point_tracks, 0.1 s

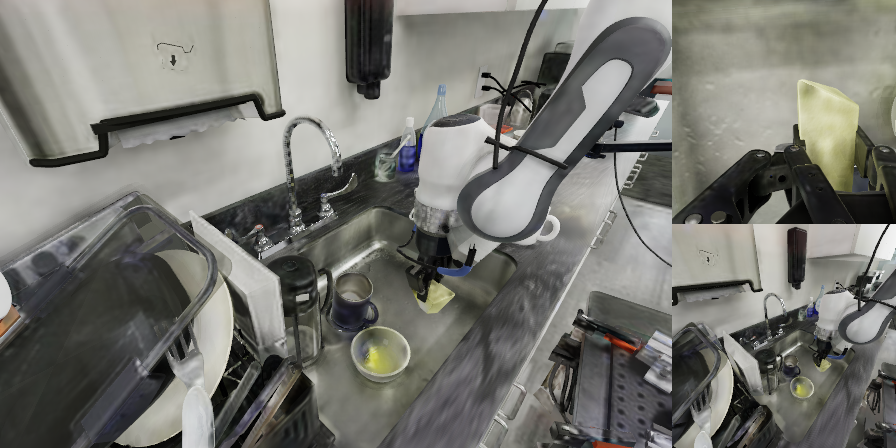R 188 137 661, 4 85 53, -76 37 -54, 37. Camera 453, -4 -85 -53
0: (435.7, 243.1, 0.597)
1: (436.5, 284.6, 0.676)
2: (419.6, 298.1, 0.645)

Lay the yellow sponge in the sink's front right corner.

0: (447.7, 243.1, 0.633)
1: (441.7, 286.1, 0.703)
2: (437.2, 291.1, 0.690)
